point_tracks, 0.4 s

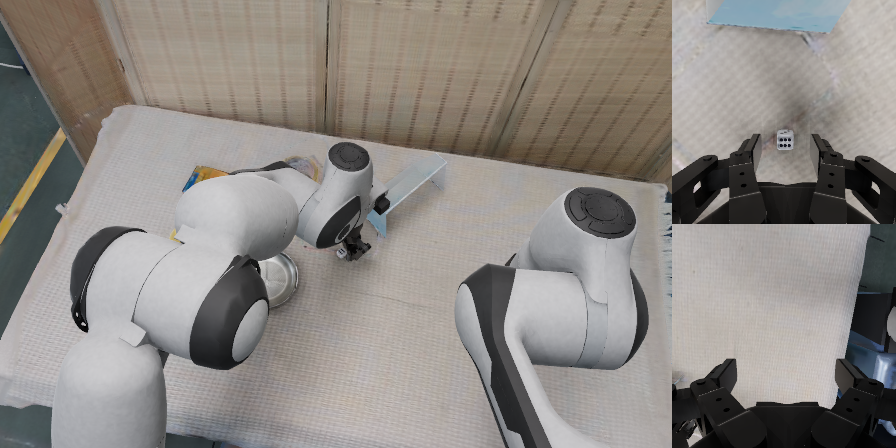R 258 147 844, -1 49 87, -8 87 -49, 85. L 14 49 1213, -2 49 87, 68 65 -35, 44. Camera 1116, 2 -49 -87
0: (533.7, 291.4, 0.740)
1: (506.0, 289.8, 0.870)
2: (510.9, 356.7, 0.819)
10: (344.7, 219.0, 1.108)
11: (352.9, 256.8, 1.201)
12: (332.7, 237.2, 1.224)

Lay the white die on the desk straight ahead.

10: (345.1, 220.4, 1.116)
11: (346.8, 251.5, 1.216)
12: (339.3, 244.2, 1.225)
